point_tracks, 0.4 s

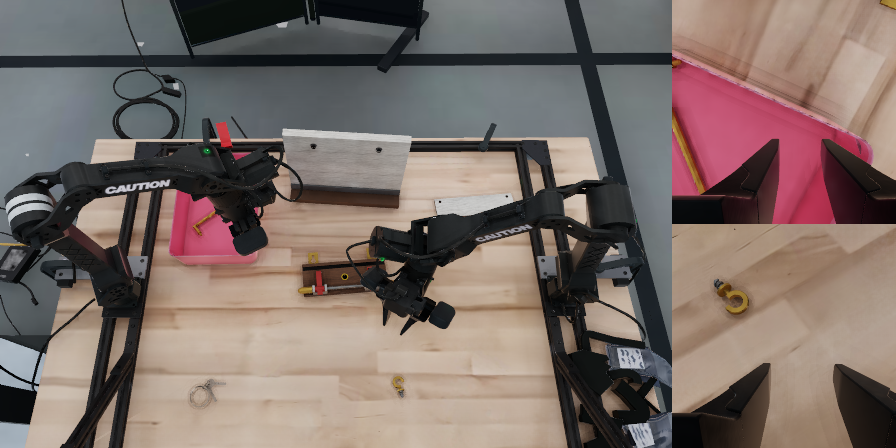R 117 198 990, -28 86 43, -84 -44 31, 33. L -183 -2 1028, 12 36 93, 43 82 -37, 21. Camera 1041, -1 -41 -91
0: (416.5, 275.1, 0.938)
1: (407.2, 331.3, 0.982)
2: (383.4, 317.9, 0.999)
10: (228.1, 199.5, 0.917)
11: (250.3, 231.4, 1.021)
12: (243.0, 214.9, 1.036)

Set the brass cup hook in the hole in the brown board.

0: (411.8, 280.4, 0.939)
1: (408.9, 337.6, 0.979)
2: (383.1, 327.6, 0.993)
10: (218.7, 192.2, 0.927)
11: (242.6, 223.5, 1.032)
12: (234.7, 208.3, 1.046)
